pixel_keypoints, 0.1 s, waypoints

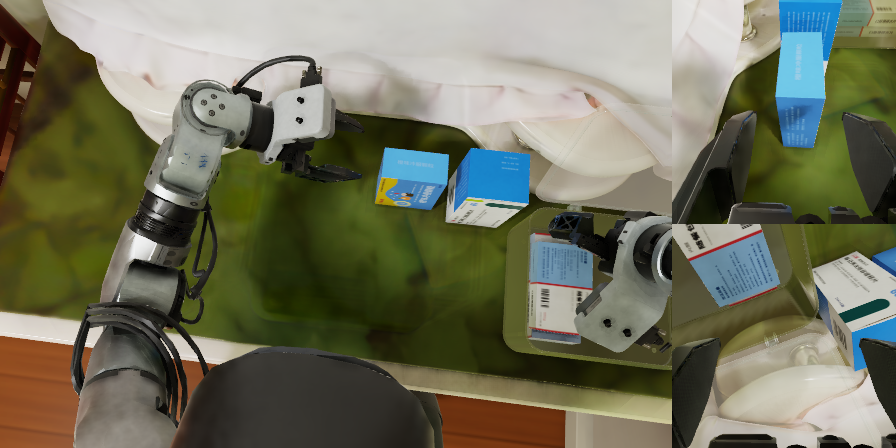R 261 19 546, -8 -5 100, -88 -46 -10, 76. L 20 -82 604, 88 16 45, -8 98 -19, 50. Camera 702, 0 -23 -97

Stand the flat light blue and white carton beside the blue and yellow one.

R848588532803591526724527524 L354398501471431469461333454
